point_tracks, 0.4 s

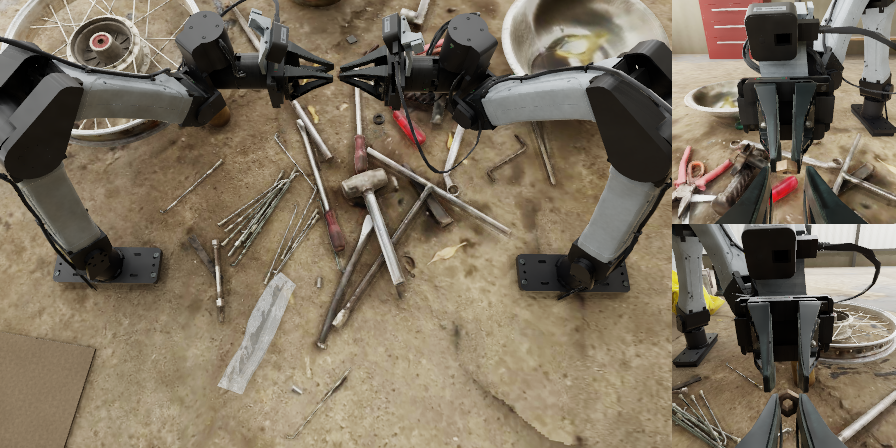R 20 -249 666, -100 -2 3, 3 -95 30, 12. L -18 -251 663, 100 1 -2, -2 96 -29, 21. Camera 767, -1 -29 -96
0: (421.2, 74.5, 0.662)
1: (348.1, 81.8, 0.661)
2: (348.5, 65.5, 0.670)
10: (252.4, 71.5, 0.665)
11: (324.6, 82.5, 0.657)
12: (325.2, 61.3, 0.669)

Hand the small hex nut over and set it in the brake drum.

0: (421.2, 74.5, 0.662)
1: (348.2, 80.8, 0.661)
2: (348.5, 66.4, 0.670)
10: (258.7, 71.8, 0.667)
11: (330.9, 83.1, 0.660)
12: (331.2, 62.0, 0.673)
